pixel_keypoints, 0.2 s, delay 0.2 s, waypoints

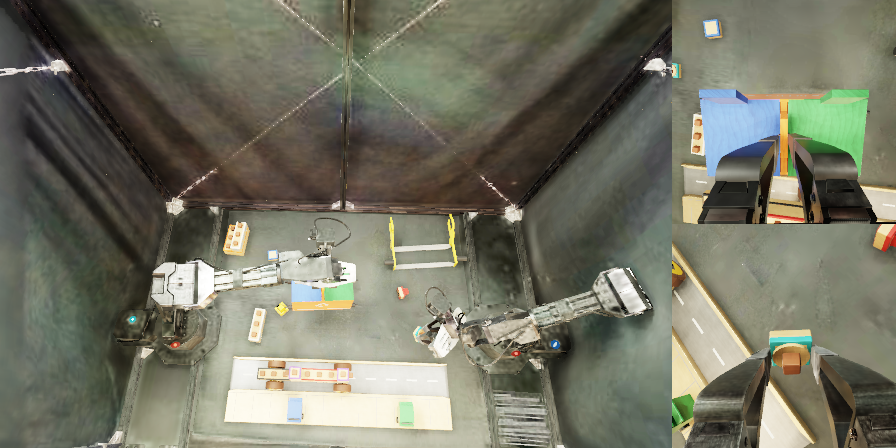R 244 312 1122, -59 23 77, 60 -51 61, 30. L -36 155 1058, -8 24 97, 100 -2 8, 7. Camera 1240, 0 -44 -90

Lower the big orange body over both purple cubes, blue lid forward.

R620684497580685498582677481 L488623440491626446483626447
